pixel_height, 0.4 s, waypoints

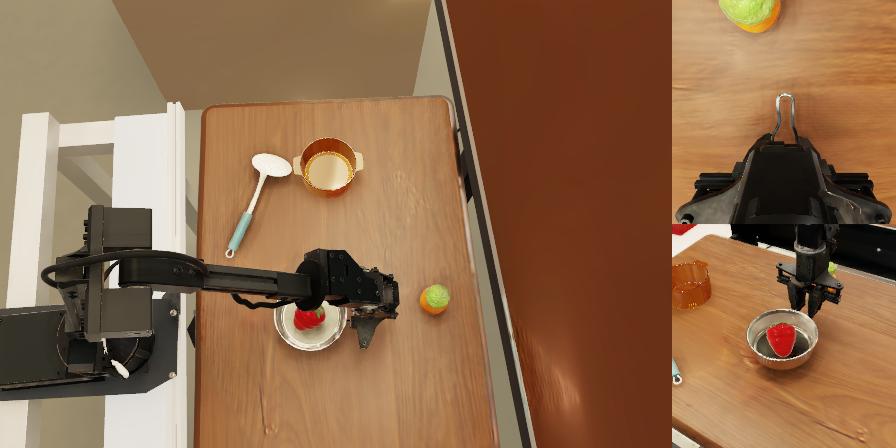R 33 786 129, -1 100 1, 1 1 -100, 20. Camera 829, 0 95 30, 100 0 0

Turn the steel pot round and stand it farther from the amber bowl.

R367339046500566499480
